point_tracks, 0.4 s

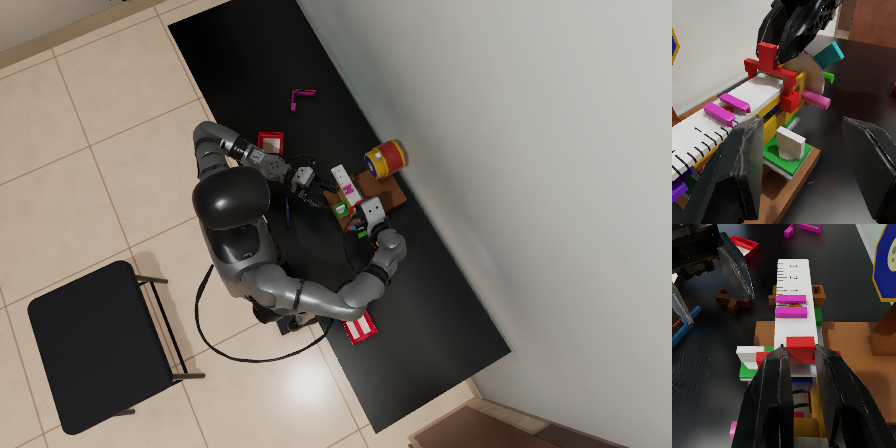R 67 -51 1168, -43 -62 65, 88 -46 13, 15. L -19 -69 1187, 87 49 4, -46 85 -25, 47. Camera 1257, 0 -28 -96
0: (382.5, 233.4, 1.089)
1: (354.9, 208.2, 1.166)
2: (366.3, 202.2, 1.170)
10: (291.0, 177.7, 1.182)
11: (323.4, 209.3, 1.179)
12: (334.7, 188.9, 1.195)

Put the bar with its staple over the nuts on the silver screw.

0: (382.1, 234.3, 1.095)
1: (357.2, 208.0, 1.173)
2: (363.5, 204.7, 1.175)
10: (290.9, 177.7, 1.183)
11: (323.3, 209.3, 1.179)
12: (334.6, 188.9, 1.196)
